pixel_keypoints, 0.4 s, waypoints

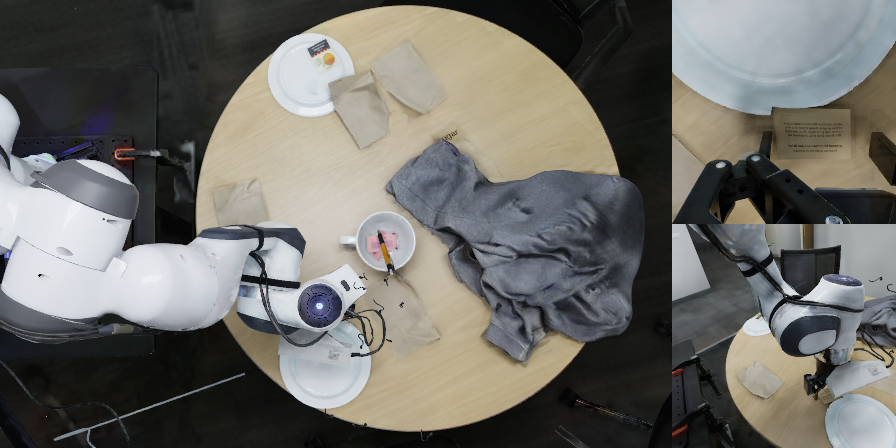R -37 165 1358, -3 11 99, -98 -19 -1, 79. Camera 1381, 0 -12 -99

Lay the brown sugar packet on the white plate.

R483619504509626503460612505
